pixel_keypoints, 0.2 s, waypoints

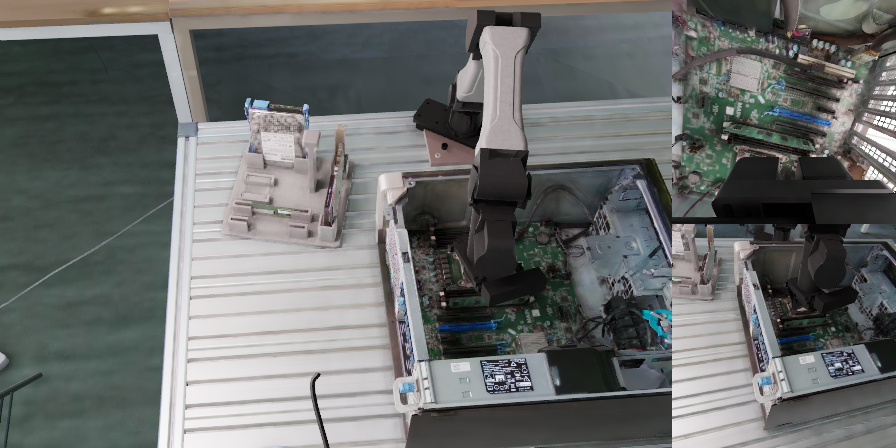R 219 80 1244, 4 70 71, -95 25 -20, 0. Camera 1119, 0 -59 -80

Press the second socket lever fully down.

R637502507636575507625580507
